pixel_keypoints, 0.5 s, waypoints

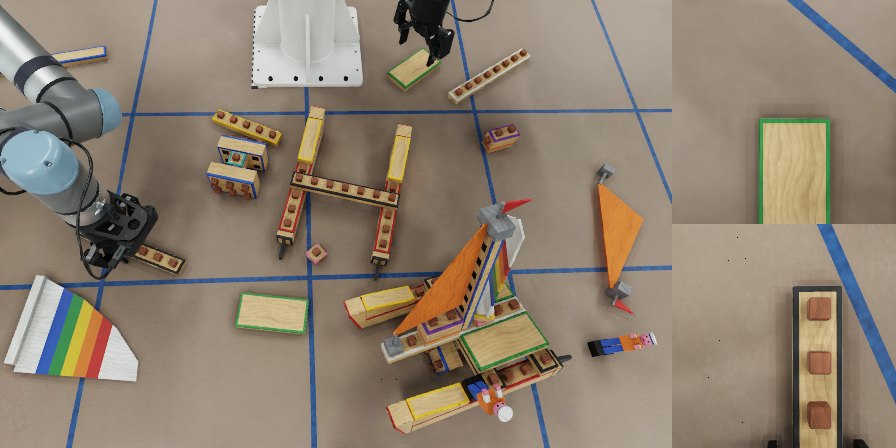R -401 44 839, -4 41 91, -35 85 -40, 54. L 187 -398 1006, -4 40 91, 66 70 -28, 85. Camera 816, 5 -41 -91

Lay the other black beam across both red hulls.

R268495500305511499286557501 L592178502597266501563224503
